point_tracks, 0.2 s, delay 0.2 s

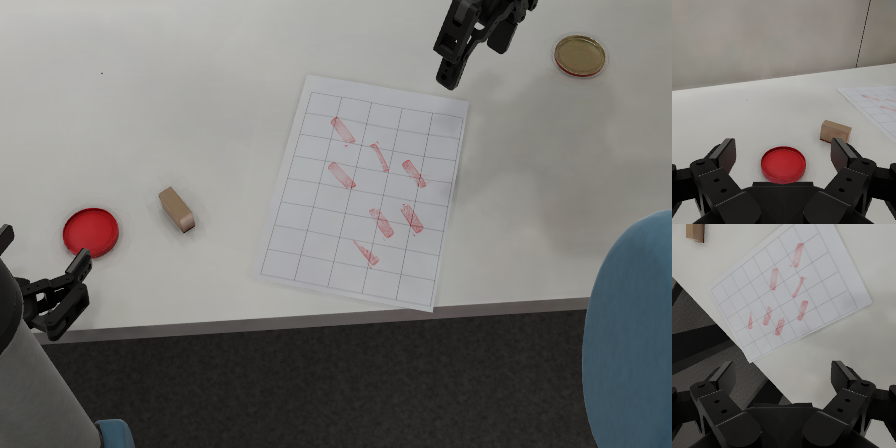R 136 -161 893, -19 65 74, 64 -49 60, 85. L -304 23 942, 31 -66 68, 95 28 -17, 84. Camera 919, 0 -49 -87
0: (513.8, -43.5, 0.805)
1: (443.6, 82.5, 0.862)
2: (501.2, 41.9, 0.924)
10: (-21.3, 331.7, 0.861)
11: (90.1, 260.3, 0.934)
12: (1.6, 232.6, 0.951)

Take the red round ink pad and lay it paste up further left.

0: (513.8, -43.4, 0.805)
1: (443.5, 82.6, 0.862)
2: (501.2, 41.9, 0.924)
10: (-24.9, 331.1, 0.854)
11: (87.8, 259.2, 0.926)
12: (-1.6, 230.7, 0.943)
